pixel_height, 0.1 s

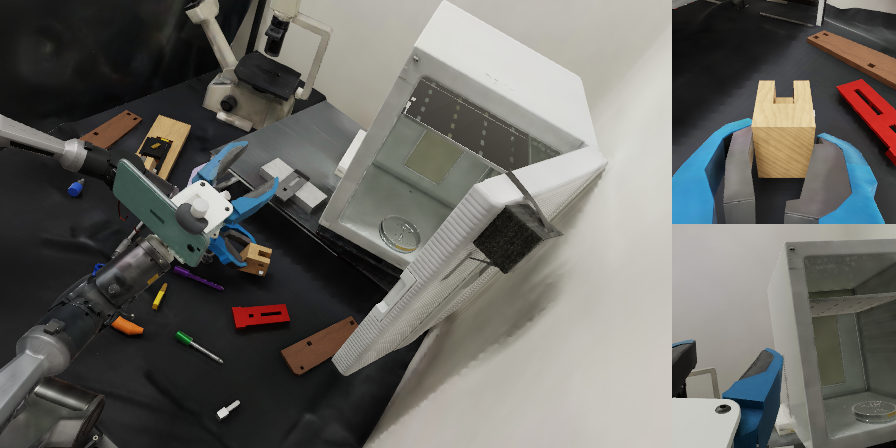R 49 456 567, 57 -40 72, 82 17 -55, 61. L 98 798 680, 90 43 -3, -3 1 -100, 44. Camera 867, 26 66 71, 93 -37 0

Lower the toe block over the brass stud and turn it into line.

R257167410499500500501 L246255070500500500487
